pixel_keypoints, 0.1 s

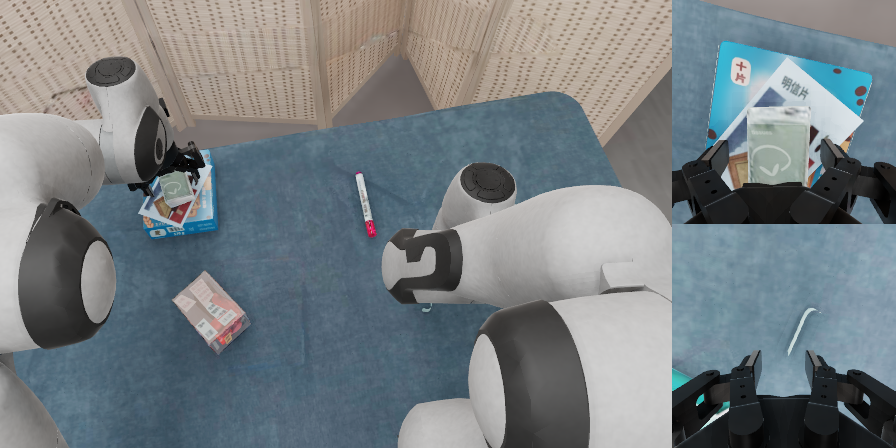R 192 88 985, 0 43 90, -95 29 -14, 40. L -320 -78 1066, 0 43 90, 92 -34 16, 82. Camera 999, 0 -43 -90

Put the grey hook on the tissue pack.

R613546512618579508584585513 L315380472360419475309446475
